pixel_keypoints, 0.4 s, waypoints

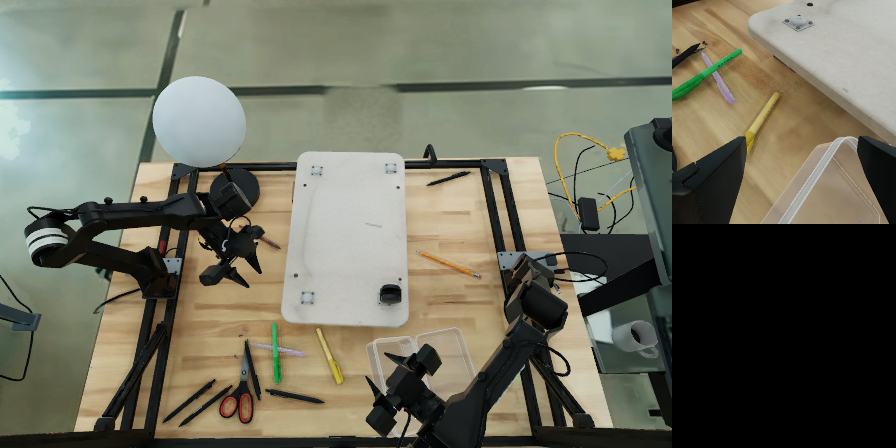R 90 299 828, -61 -31 73, 67 -69 27, 57. L -208 129 979, 52 77 36, 47 -62 63, 45. Camera 1023, -1 -44 -90

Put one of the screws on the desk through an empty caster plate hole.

R588770500530739499556691501 L394512482423571470404587485
